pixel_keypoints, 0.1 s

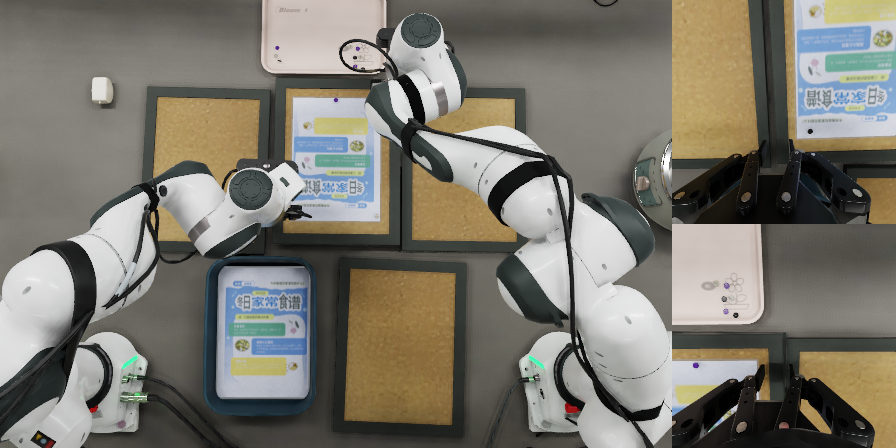R 145 -294 1246, 0 10 100, 100 1 0, 42. L -143 -19 1198, -2 10 99, 100 4 1, 40. Camera 1267, 0 -9 -100

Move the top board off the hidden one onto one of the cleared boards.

R567287500549314500573315500 L435480515455487514426487514
